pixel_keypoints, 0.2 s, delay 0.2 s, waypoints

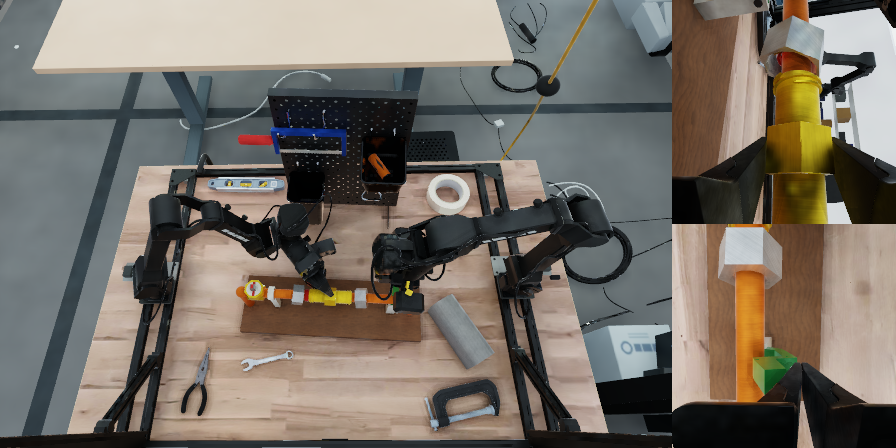R 140 128 916, -22 42 88, 5 -90 44, 0. L -16 165 941, 61 75 -25, -3 -29 -96, 37. Camera 1029, -3 -45 -89

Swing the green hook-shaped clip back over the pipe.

R582562493560594494560580494 L464547499492604508493607490
